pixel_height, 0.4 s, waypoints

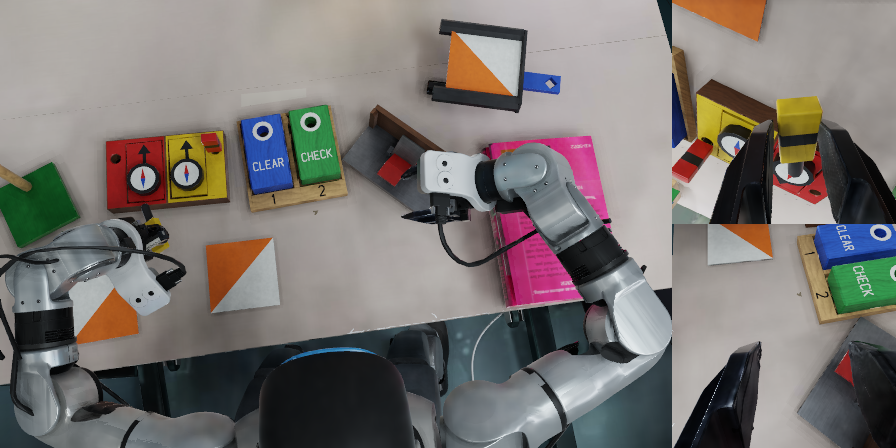R 93 779 215, -76 65 3, 2 -3 100, 47. L -246 850 172, 21 94 29, -86 32 -41, 22. Camera 921, 0 97 23, 100 0 0

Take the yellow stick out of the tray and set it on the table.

R409197142500500500501 L167260048499532534485
